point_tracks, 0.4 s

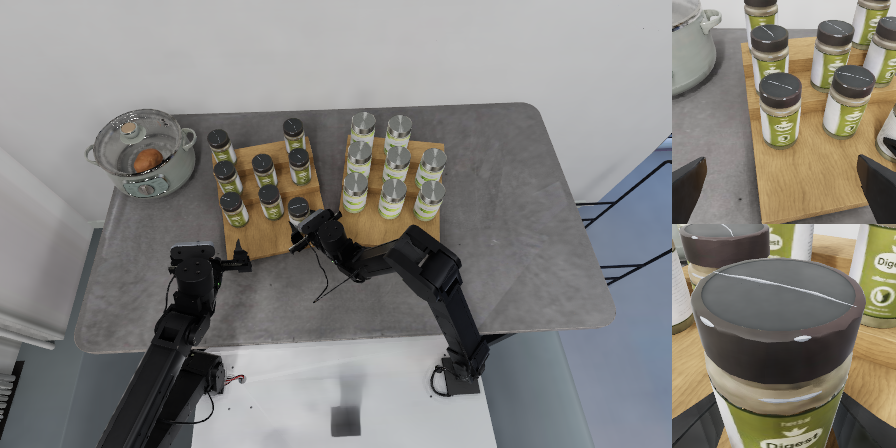R -99 -16 1045, -62 -50 61, 76 -57 30, 57. L -268 48 862, -4 -59 81, 100 -5 2, 88. Camera 976, 0 -46 -89
0: (326.3, 241.1, 0.972)
1: (289.0, 226.3, 1.034)
2: (311.1, 210.4, 1.057)
10: (205.6, 282.7, 0.765)
11: (241.9, 243.9, 0.863)
12: (194.3, 246.1, 0.861)

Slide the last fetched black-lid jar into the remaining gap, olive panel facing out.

0: (308.4, 240.3, 0.977)
1: (299.2, 210.7, 1.063)
2: (311.8, 209.3, 1.065)
10: (205.7, 282.6, 0.765)
11: (242.1, 243.9, 0.863)
12: (194.3, 246.2, 0.861)
